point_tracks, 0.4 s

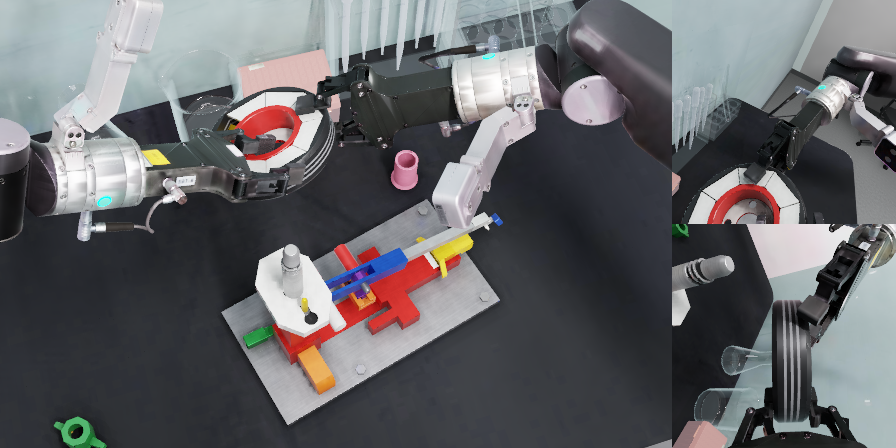R -17 -101 935, -95 14 29, -31 -61 -73, 30. L -57 -58 888, 82 -11 57, 53 53 -66, 46. Camera 1089, 0 -44 -90
0: (442.1, 95.6, 0.901)
1: (326.7, 135.8, 0.953)
2: (309.8, 99.3, 0.917)
10: (149.9, 169.9, 0.820)
11: (291.3, 177.7, 0.866)
12: (255.5, 142.4, 0.910)

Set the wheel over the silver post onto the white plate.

0: (442.1, 95.2, 0.901)
1: (321.6, 124.6, 0.942)
2: (314.8, 110.0, 0.927)
10: (135.5, 170.3, 0.812)
11: (278.7, 177.7, 0.858)
12: (243.4, 142.3, 0.902)
